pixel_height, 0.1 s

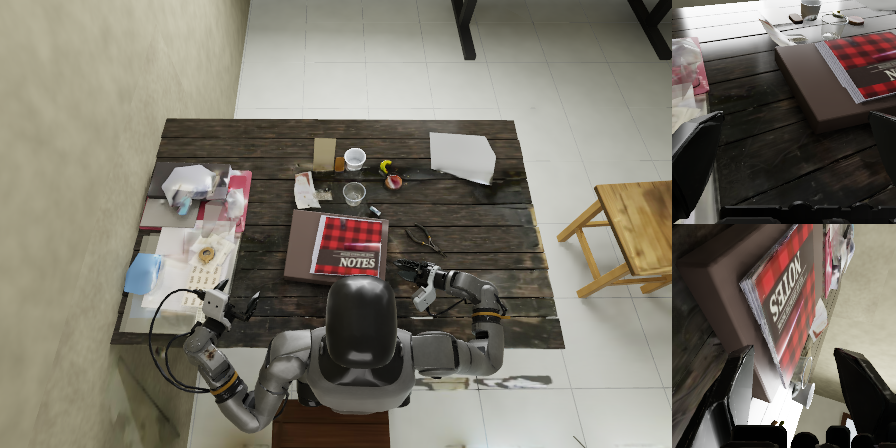R 173 993 388, -81 41 42, -36 -91 20, 47. L -224 939 313, 38 28 88, 92 -4 -39, 82. Camera 1091, 1 89 46, 100 -1 0

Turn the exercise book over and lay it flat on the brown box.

R400265109504500501501 L241289152500500500500
